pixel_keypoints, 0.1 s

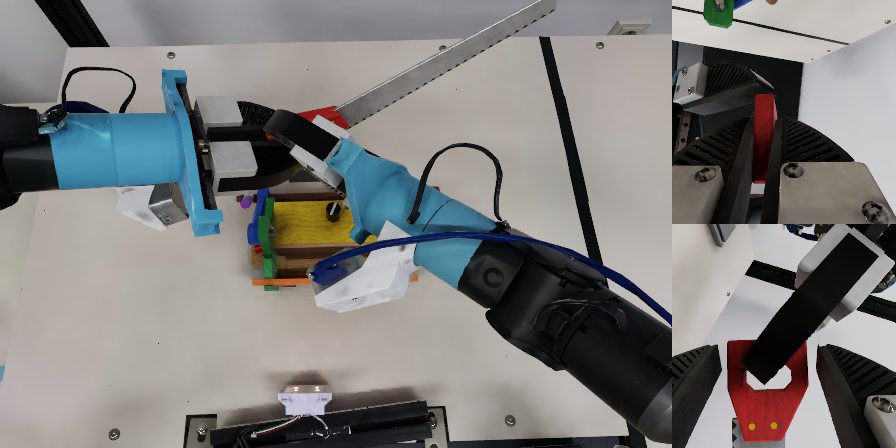R -34 -71 435, -72 -50 47, -37 -30 -88, 68. L -41 -77 440, 89 -11 45, -32 -85 42, 12. Camera 619, 0 -34 -94

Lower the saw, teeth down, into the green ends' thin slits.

R568484498485420503443354493 L322388499454368494459392505
